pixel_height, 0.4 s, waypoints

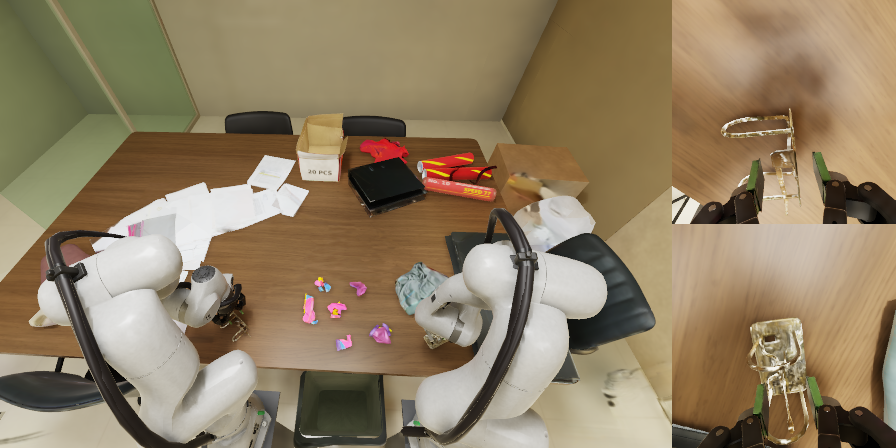R 397 1133 391, 1 100 0, -41 0 91, 40. L -414 1121 450, 0 100 0, 65 0 76, 50. Camera 1187, -1 77 64, 100 1 0

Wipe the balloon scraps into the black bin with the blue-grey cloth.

R443312130499496500539 L227306166511524501538
